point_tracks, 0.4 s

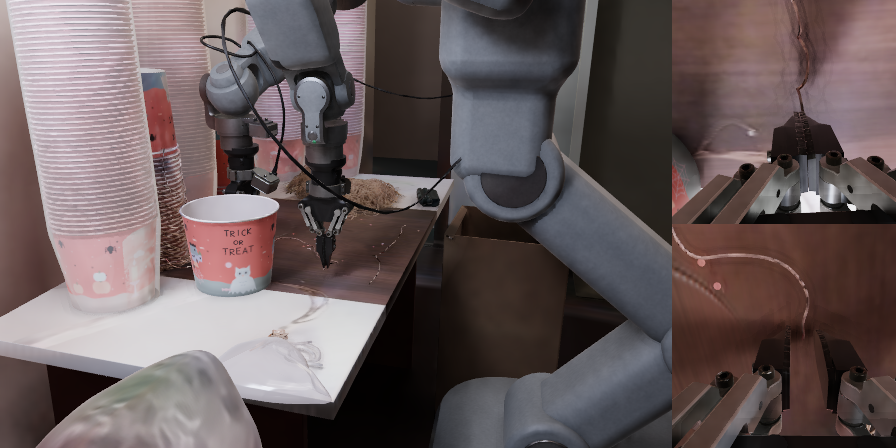R -186 27 1285, -1 95 31, -40 28 -87, 18. L -18 68 1105, 0 95 30, 96 9 -27, 0. Camera 428, 0 -95 -30
0: (242.0, 179.7, 1.248)
1: (248.9, 234.6, 1.301)
2: (239.1, 240.1, 1.268)
10: (325.7, 196.4, 1.068)
11: (331.5, 263.6, 1.102)
12: (320.4, 262.4, 1.108)

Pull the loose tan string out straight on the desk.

0: (243.7, 183.0, 1.248)
1: (251.0, 237.9, 1.301)
2: (241.1, 243.5, 1.267)
10: (325.7, 196.4, 1.068)
11: (331.5, 263.6, 1.102)
12: (320.5, 262.4, 1.107)
